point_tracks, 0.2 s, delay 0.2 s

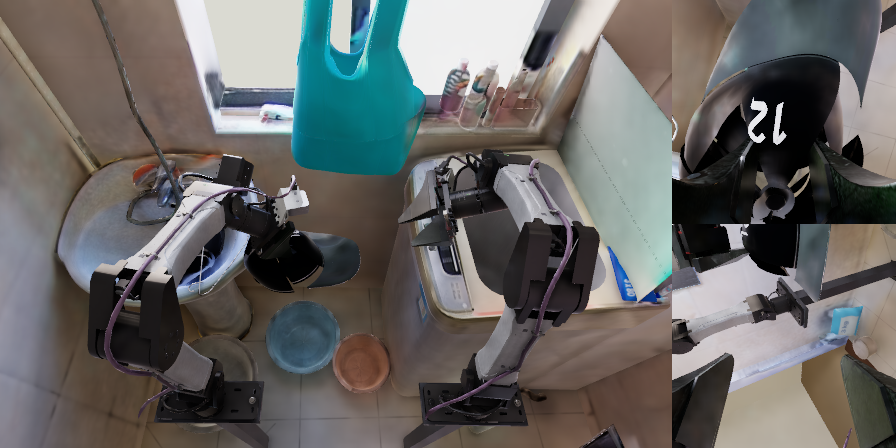R 156 10 818, -91 20 36, 41 54 73, 87. L -109 46 866, 69 28 67, 28 75 -60, 39. Camera 1664, 1 -57 -82
0: (470.8, 216.9, 0.774)
1: (403.7, 214.5, 0.779)
2: (417.9, 242.0, 0.857)
10: (239.9, 230.2, 0.786)
11: (289.2, 255.5, 0.848)
12: (283.8, 234.4, 0.884)

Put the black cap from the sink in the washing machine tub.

0: (470.8, 216.9, 0.774)
1: (403.7, 214.5, 0.778)
2: (417.9, 242.1, 0.857)
10: (244.2, 221.1, 0.772)
11: (296.6, 235.1, 0.838)
12: (295.1, 227.3, 0.849)
